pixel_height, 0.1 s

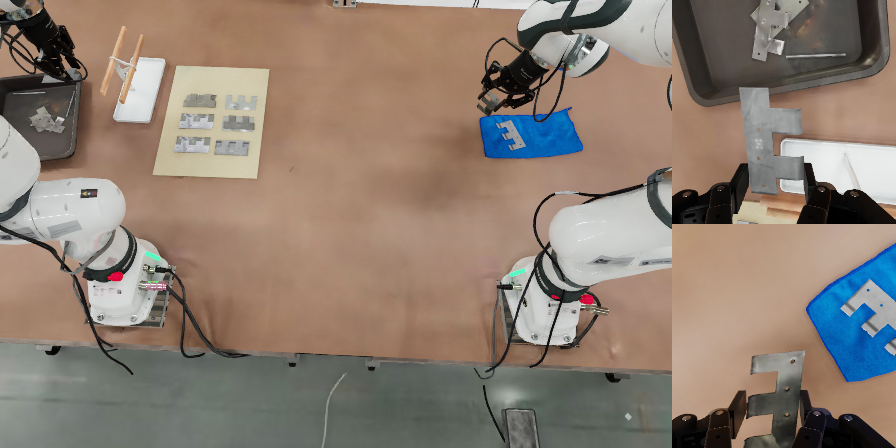R 432 913 728, -35 94 0, 81 30 -51, 51. L -686 885 784, 7 99 -13, 3 13 99, 51. Camera 1067, 2 93 37, 100 -2 0

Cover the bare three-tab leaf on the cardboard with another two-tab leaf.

R480097162494514509481 L083067199502501501481
